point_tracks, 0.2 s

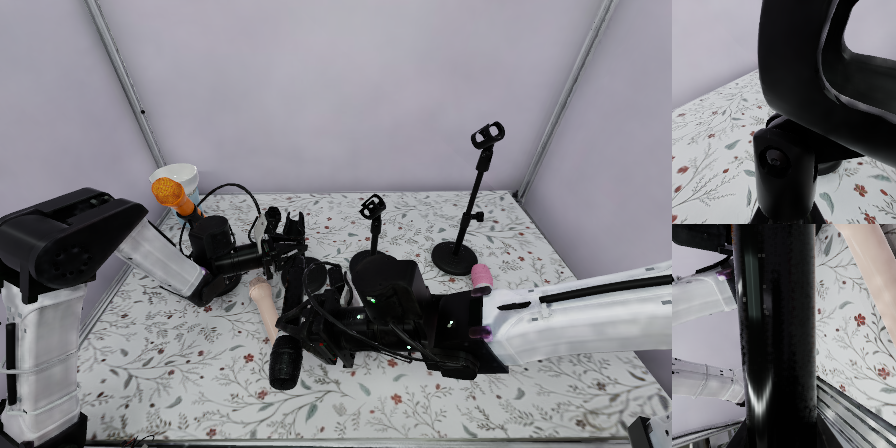R -68 158 453, -88 17 44, 41 73 55, 35. L -81 49 679, 92 -19 34, 38 58 -72, 16. Camera 579, -1 -77 -64
0: (364.6, 328.2, 0.401)
1: (281.3, 319.3, 0.438)
2: (299.2, 339.1, 0.468)
10: (245.4, 257.9, 0.638)
11: (302.5, 250.9, 0.666)
12: (297.7, 240.8, 0.692)

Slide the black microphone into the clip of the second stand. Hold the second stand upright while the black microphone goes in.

0: (359.2, 312.9, 0.398)
1: (279.0, 307.8, 0.439)
2: (284.9, 315.7, 0.450)
10: (245.3, 257.9, 0.638)
11: (301.3, 248.7, 0.671)
12: (298.7, 243.1, 0.686)
